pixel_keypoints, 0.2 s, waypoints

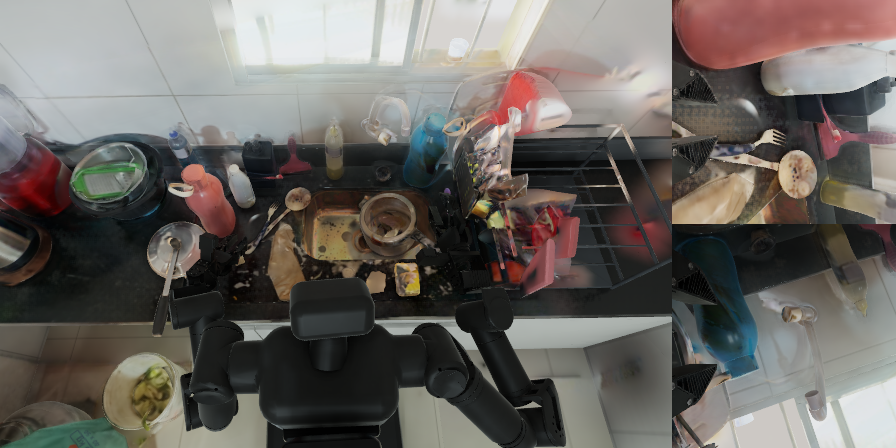R 292 -67 1068, -18 -82 54, 32 -57 -76, 56. L -315 52 1236, 29 -48 83, 95 27 -18, 30. Camera 1185, 0 -46 -89

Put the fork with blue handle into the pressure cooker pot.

R617518500595478503610451497 L399542506424514504413508502
